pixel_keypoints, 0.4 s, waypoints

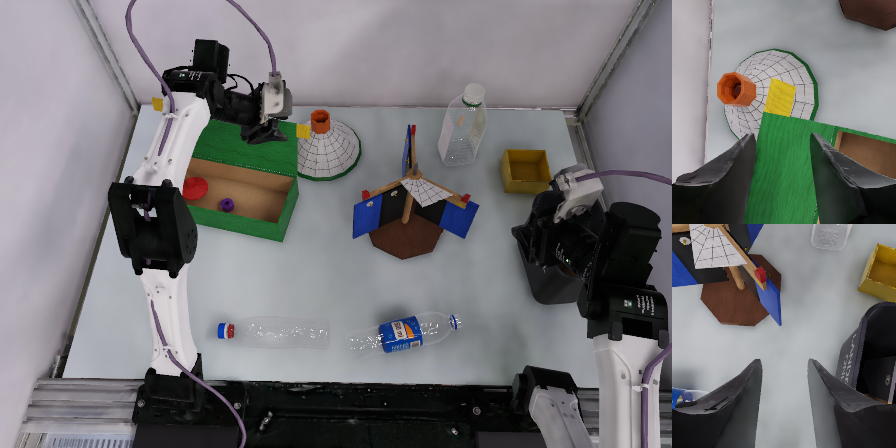R 314 5 824, -30 -53 79, 94 -30 16, 36. L -103 -196 1005, 83 8 55, 0 99 -15, 37. Camera 983, -1 -51 -86

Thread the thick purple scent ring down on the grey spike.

R741570500677511501704498500 L381342480438376490435342495
